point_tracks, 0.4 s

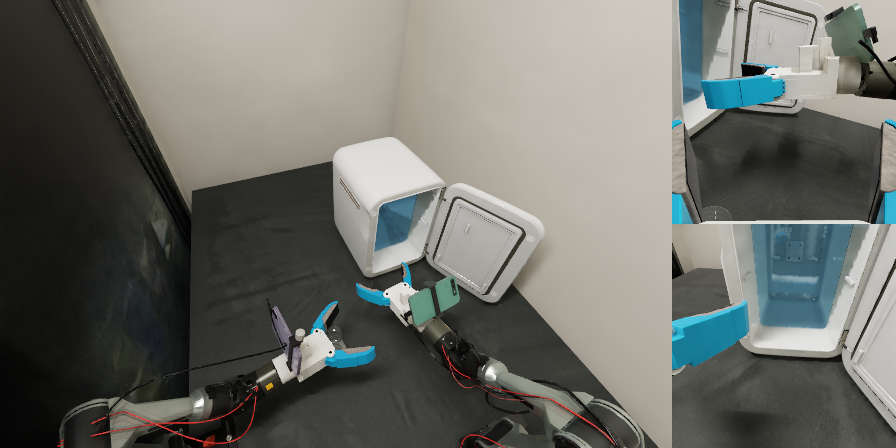R 127 152 873, -46 -43 78, 88 -34 33, 141. L 49 259 758, 86 -37 36, 51 44 -74, 149. Camera 934, -1 -71 -71
0: (405.9, 302.0, 0.779)
1: (355.8, 287.4, 0.846)
2: (401.9, 265.5, 0.900)
10: (313.6, 351.2, 0.714)
11: (375.5, 351.6, 0.695)
12: (338.4, 305.0, 0.820)

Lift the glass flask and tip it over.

0: (397.4, 315.8, 0.758)
1: (346.4, 305.1, 0.819)
2: (387.2, 278.6, 0.880)
10: (299.1, 342.1, 0.718)
11: (359.4, 333.5, 0.704)
12: (322.2, 299.7, 0.835)
